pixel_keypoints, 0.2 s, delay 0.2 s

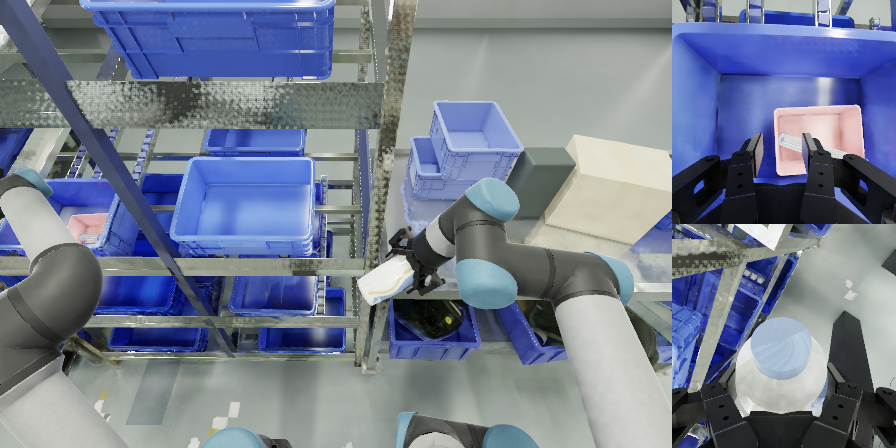R 141 109 742, -37 52 77, 46 82 -33, 68. L -858 -40 957, 9 13 99, 100 -5 -8, 35. Camera 946, 0 -66 -75

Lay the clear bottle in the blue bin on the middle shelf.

R595536500557559491568587509 L165457435227472434208475445
